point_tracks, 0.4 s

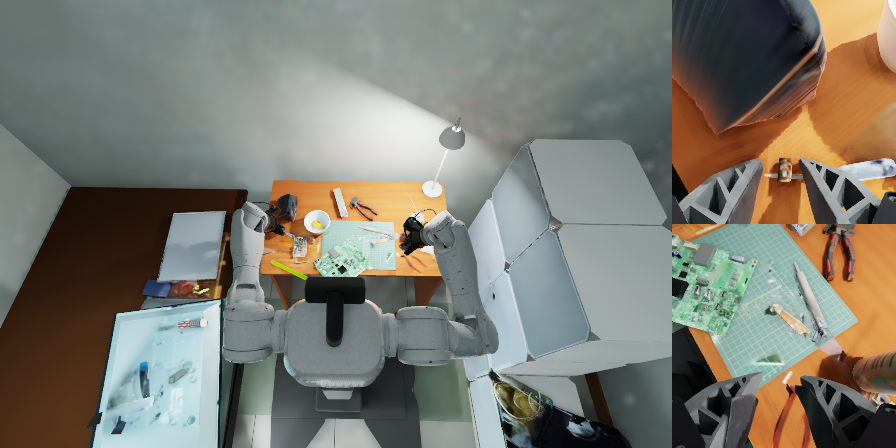R 255 71 1297, -36 19 91, 60 -70 39, 31. L -238 11 1484, 30 12 95, 77 55 -32, 27. Camera 1301, -2 -50 -87
0: (423.7, 238.1, 1.188)
1: (400.9, 248.1, 1.287)
2: (408.2, 238.2, 1.307)
10: (266.0, 223.2, 1.370)
11: (283.9, 229.7, 1.476)
12: (276.0, 223.6, 1.491)

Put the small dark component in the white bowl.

0: (423.6, 238.1, 1.188)
1: (400.8, 248.1, 1.287)
2: (408.2, 238.2, 1.307)
10: (266.0, 223.2, 1.370)
11: (281.6, 227.9, 1.480)
12: (278.2, 225.3, 1.487)
